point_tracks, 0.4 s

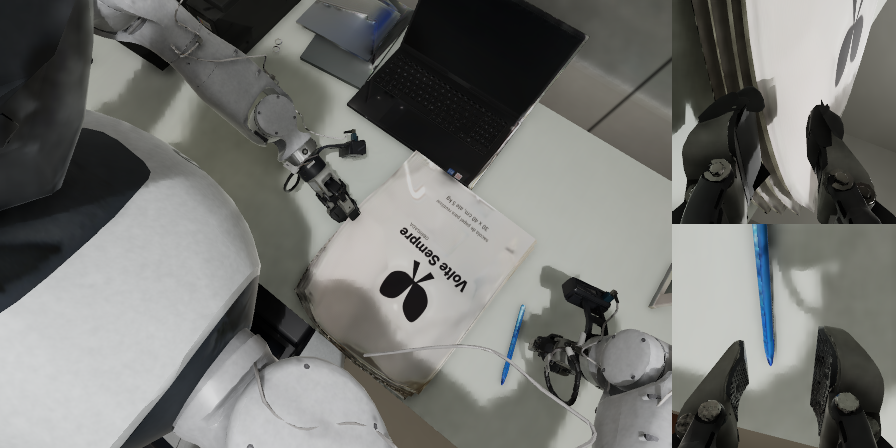R 382 233 728, -8 18 98, 91 41 -1, 37. L 30 -22 826, 63 72 29, 37 5 -93, 23. Camera 843, 0 -31 -95
0: (588.2, 360.3, 0.610)
1: (528.5, 343.5, 0.728)
2: (556.5, 356.2, 0.728)
10: (313.2, 170.3, 0.791)
11: (354.6, 213.8, 0.806)
12: (346.3, 213.2, 0.846)

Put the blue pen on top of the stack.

0: (551.1, 345.6, 0.665)
1: (504.7, 340.4, 0.783)
2: (533.4, 352.3, 0.776)
10: (294.4, 149.4, 0.780)
11: (337.0, 194.0, 0.794)
12: (328.9, 194.3, 0.837)
